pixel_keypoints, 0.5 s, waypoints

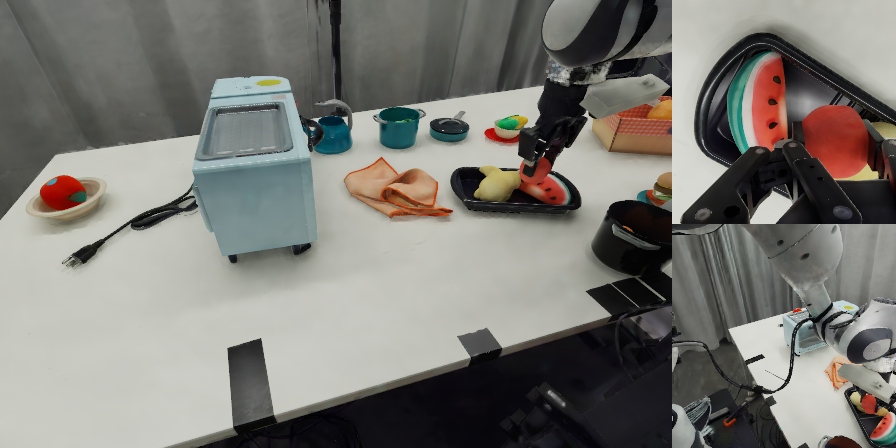R 394 -110 645, 6 76 65, -91 31 -28, 44. Camera 442, -4 -77 -63

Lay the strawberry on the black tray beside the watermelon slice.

R728320504708410493699414509
